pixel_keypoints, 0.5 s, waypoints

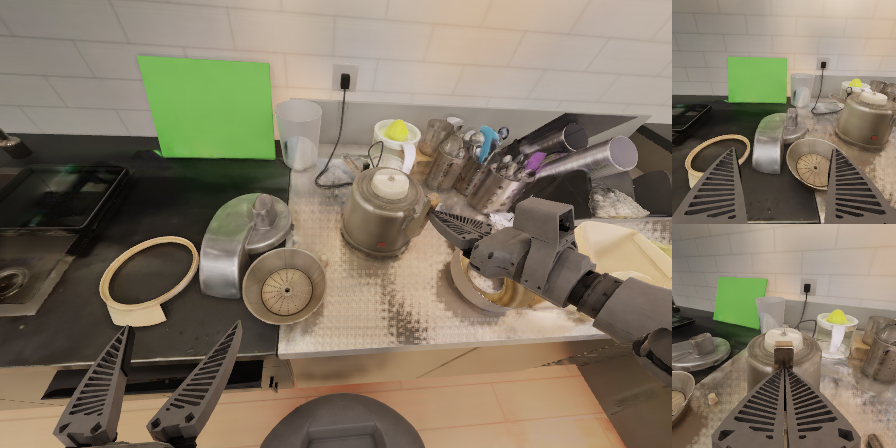R 203 -15 505, -47 -40 78, 87 -33 36, 0. L -189 136 305, -8 -47 88, 100 -1 8, 119. Camera 563, 7 -64 -76

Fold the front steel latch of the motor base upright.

R654527502594489502601485501
